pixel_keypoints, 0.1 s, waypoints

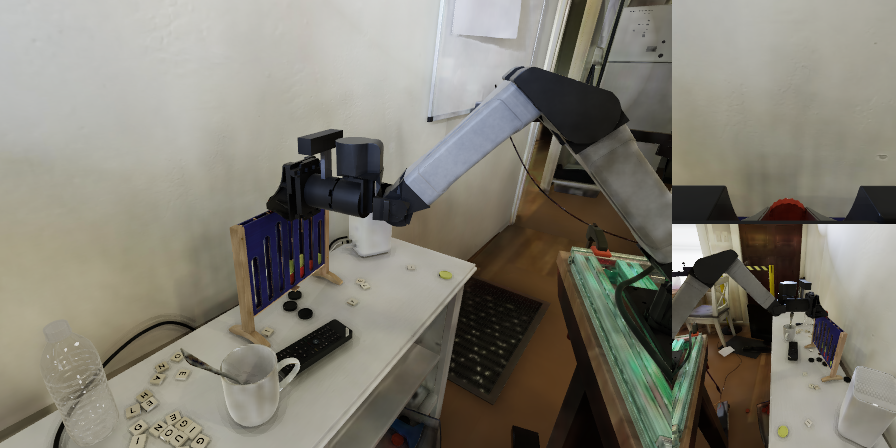R -112 -37 679, -84 -21 50, 55 -35 76, 28. Camera 504, 0 -91 -41

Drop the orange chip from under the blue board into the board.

R494492502435478505450467498
